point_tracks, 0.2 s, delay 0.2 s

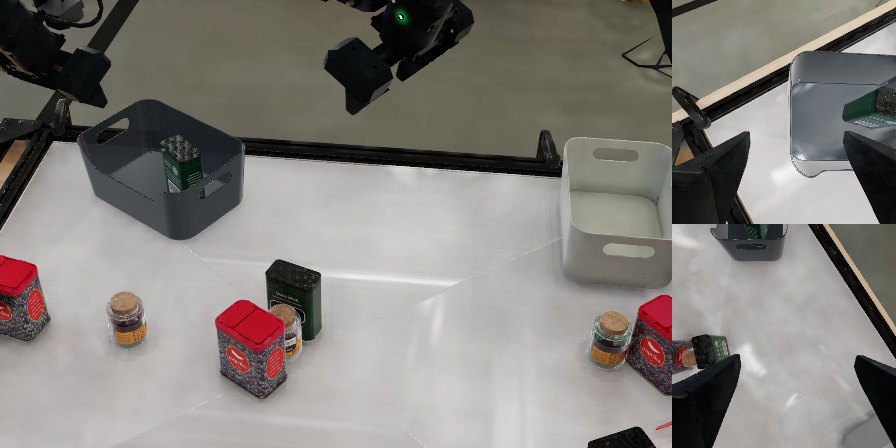R 47 -144 1062, -28 54 79, 64 -50 58, 79. L -323 -164 1260, 37 44 82, 78 33 -53, 65. Camera 817, 0 -77 -64
0: (419.6, 8.4, 0.967)
1: (350.5, 109.3, 1.033)
2: (408.1, 69.7, 1.090)
10: (20.3, 37.5, 1.162)
11: (102.3, 102.6, 1.238)
12: (58.6, 85.3, 1.283)

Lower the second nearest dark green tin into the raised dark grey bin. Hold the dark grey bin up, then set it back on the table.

0: (419.7, 8.5, 0.967)
1: (350.4, 109.5, 1.033)
2: (408.3, 69.6, 1.091)
10: (15.5, 31.0, 1.153)
11: (99.6, 97.4, 1.228)
12: (53.4, 79.2, 1.275)
